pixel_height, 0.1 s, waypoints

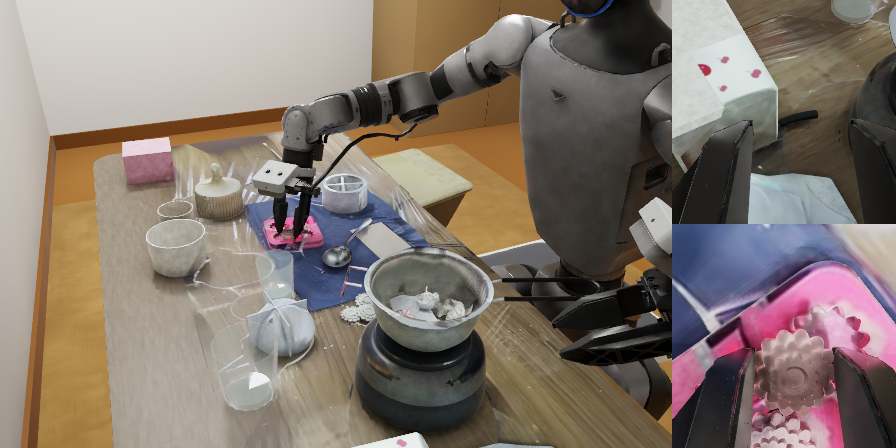R -77 479 820, -14 94 -31, -91 0 41, 24. L 182 304 358, -89 43 15, 16 -2 99, 31. Camera 505, 0 50 87, 100 0 0

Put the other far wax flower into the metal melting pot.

R290228031500501499476 L570335201500499500501
